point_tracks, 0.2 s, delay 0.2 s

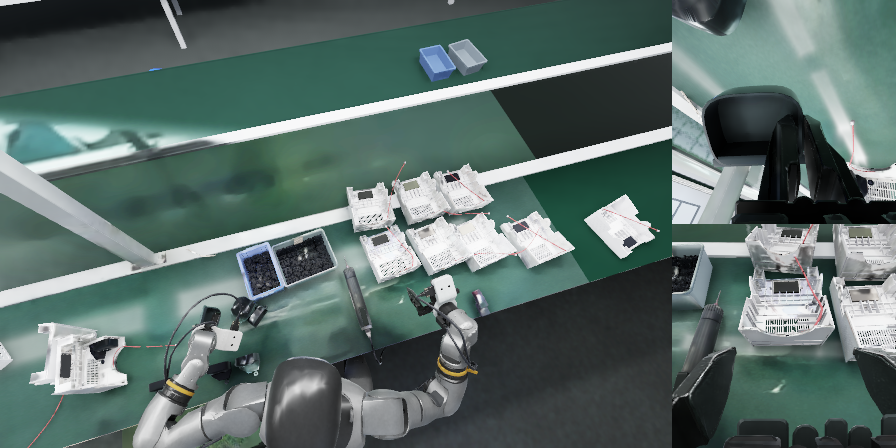R 239 169 874, -30 -41 86, 94 -29 19, 82. L -359 289 892, -31 9 95, -26 95 -17, 5. Camera 1031, 2 -42 -91
0: (450.2, 314.4, 0.770)
1: (406.7, 291.8, 0.864)
2: (439.7, 279.8, 0.884)
10: (204.0, 338.4, 0.779)
11: (205.8, 332.1, 0.890)
12: (208.8, 323.0, 0.895)

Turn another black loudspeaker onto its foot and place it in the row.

0: (450.1, 314.4, 0.770)
1: (406.7, 291.8, 0.864)
2: (439.7, 279.8, 0.884)
10: (210.6, 333.5, 0.752)
11: (224.5, 333.3, 0.866)
12: (227.2, 325.9, 0.871)
